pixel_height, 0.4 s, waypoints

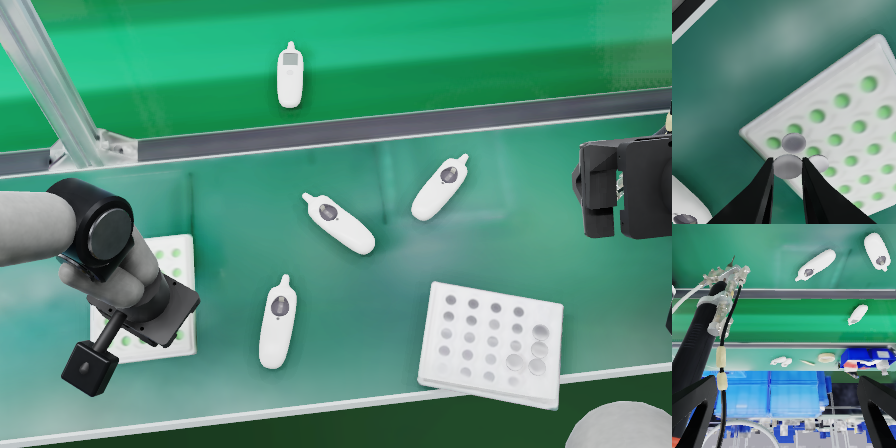R 237 498 292, -7 83 56, -99 0 -12, 89. L -203 807 276, -1 100 1, -87 -2 50, 18. Camera 860, 0 89 45, 100 0 0

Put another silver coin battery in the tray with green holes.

R637176362500500500499 L149325039500501499496
